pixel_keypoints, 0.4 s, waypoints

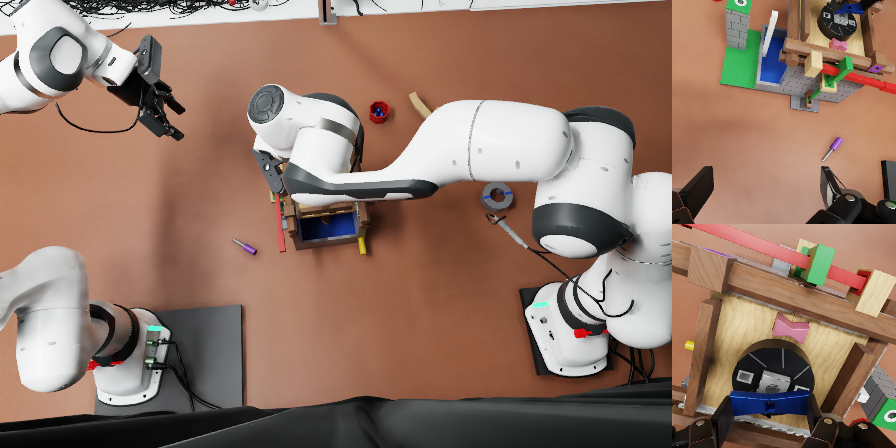R -30 -115 1058, 24 23 94, -46 -83 31, 64. L -350 -225 1045, 52 45 73, 16 78 -60, 88. Camera 1171, -1 -35 -94

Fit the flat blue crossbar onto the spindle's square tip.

R472399505491438511483416499 L304302500347377500349331500
